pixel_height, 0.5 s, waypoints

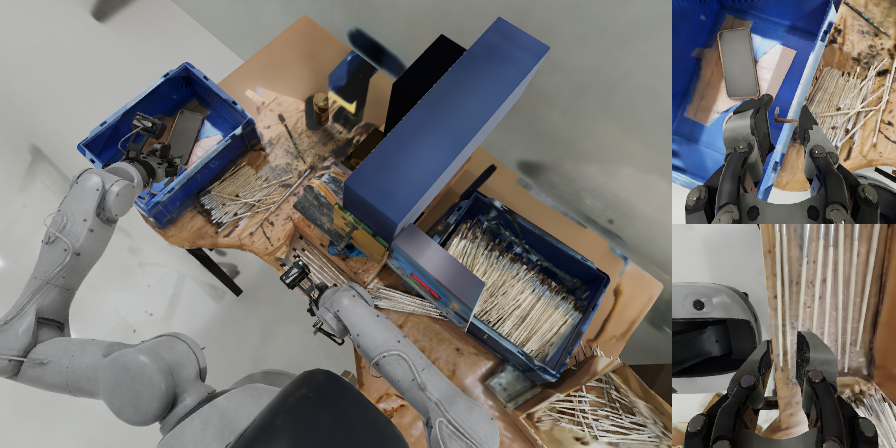R -46 1159 220, -29 92 28, 71 0 71, 23. L -399 994 535, 26 68 69, 93 3 -37, 22. Camera 1205, 0 94 34, 100 0 0

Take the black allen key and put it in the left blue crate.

R318297046500500500501 L151138220493476499478
